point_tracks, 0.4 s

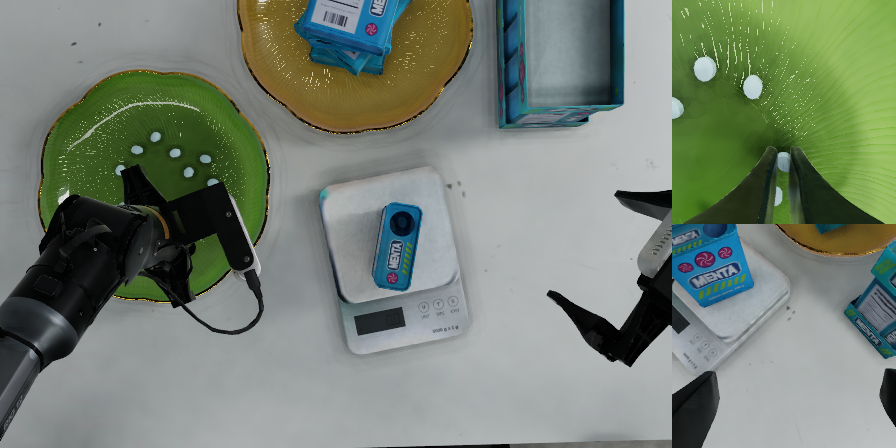R 229 23 642, -52 -34 78, 56 -83 0, 99. L -171 12 792, 5 1 100, 37 93 -3, 6. Camera 805, -2 0 -100
0: (723.2, 309.9, 0.548)
1: (558.5, 306.5, 0.642)
2: (633.8, 194.3, 0.642)
10: (143.9, 235.8, 0.672)
11: (182.9, 246.4, 0.791)
12: (174.2, 223.9, 0.792)

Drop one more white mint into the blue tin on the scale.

0: (723.2, 310.1, 0.548)
1: (558.3, 306.9, 0.642)
2: (634.1, 194.0, 0.642)
10: (151.2, 238.3, 0.611)
11: (197.0, 244.5, 0.730)
12: (187.5, 223.0, 0.731)
